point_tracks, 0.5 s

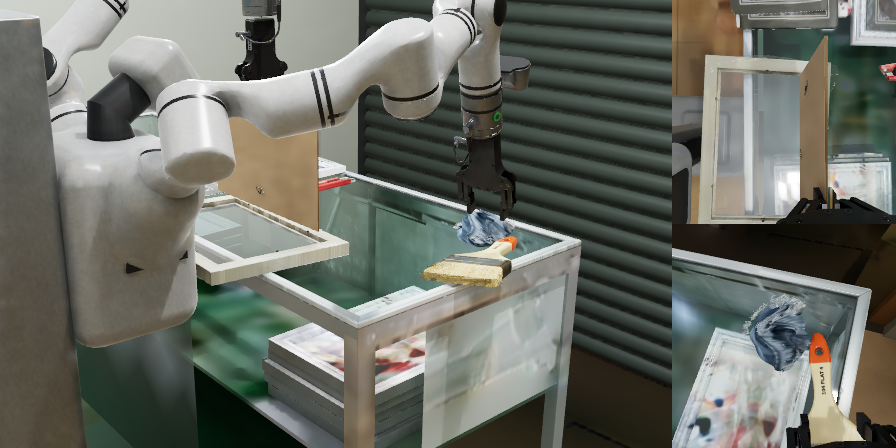R 235 -25 1306, 14 81 57, 84 20 -50, 49. L -123 -202 1405, 0 95 32, 77 -21 60, 7. Camera 494, 0 -95 -32
0: (484.1, 140.6, 1.238)
1: (466.8, 203.4, 1.323)
2: (508.6, 212.0, 1.288)
10: (260.1, 29.5, 1.367)
11: (269.1, 102.0, 1.413)
12: (255.9, 103.9, 1.397)

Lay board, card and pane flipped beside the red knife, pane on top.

0: (486.5, 142.4, 1.240)
1: (470.3, 205.8, 1.325)
2: (512.8, 213.2, 1.290)
10: (260.2, 30.2, 1.367)
11: (267.2, 102.9, 1.412)
12: (257.3, 104.3, 1.400)
